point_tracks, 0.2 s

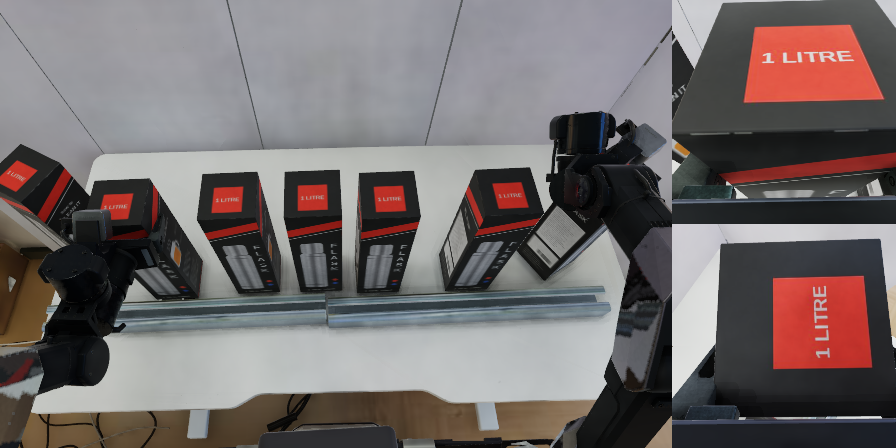R 439 -62 735, 68 -8 73, 54 73 -42, 84. L -332 -5 740, -4 -71 70, 100 -4 2, 87. Camera 891, -1 -49 -87
0: (587.9, 187.4, 0.647)
1: (583.5, 163.9, 0.757)
2: (634.2, 209.0, 0.714)
10: (108.9, 279.9, 0.656)
11: (165.1, 219.9, 0.741)
12: (98.7, 222.4, 0.739)

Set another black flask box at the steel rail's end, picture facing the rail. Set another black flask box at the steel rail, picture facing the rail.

0: (586.9, 188.3, 0.649)
1: (580.3, 162.0, 0.761)
2: (637.3, 212.5, 0.712)
10: (109.0, 280.1, 0.656)
11: (168.1, 219.7, 0.741)
12: (95.9, 222.7, 0.740)
